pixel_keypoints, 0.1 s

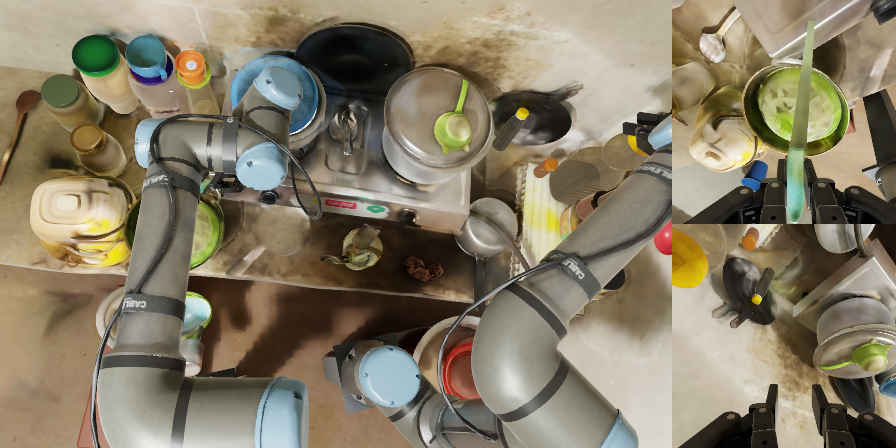R 540 -180 849, -42 -36 83, -83 53 -19, 33. L -266 -80 956, -57 44 70, 70 70 13, 17. Camera 1203, 11 -27 -96

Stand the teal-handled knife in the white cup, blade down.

R864371500808341499789361500 L434414513407464506402453511
